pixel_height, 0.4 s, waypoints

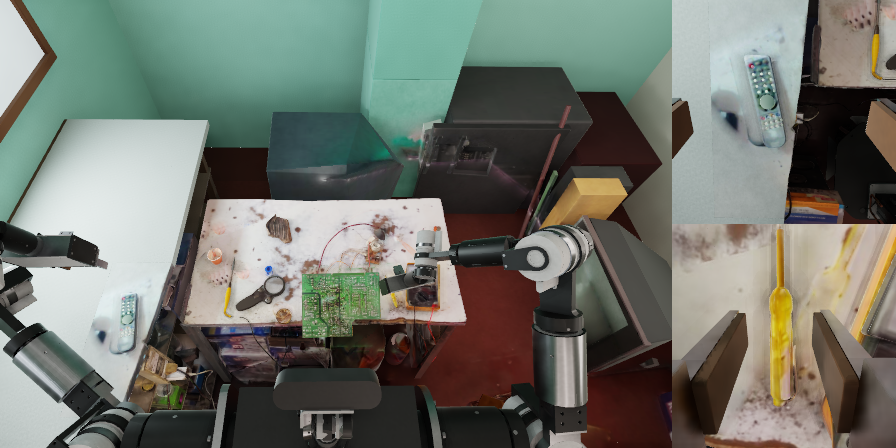R 214 1143 543, -9 94 33, 96 0 26, 27. L -550 790 420, -1 96 28, 100 0 3, 74. Camera 1212, 2 83 56, 100 -2 0

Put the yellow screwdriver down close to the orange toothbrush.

R393291020499499500501
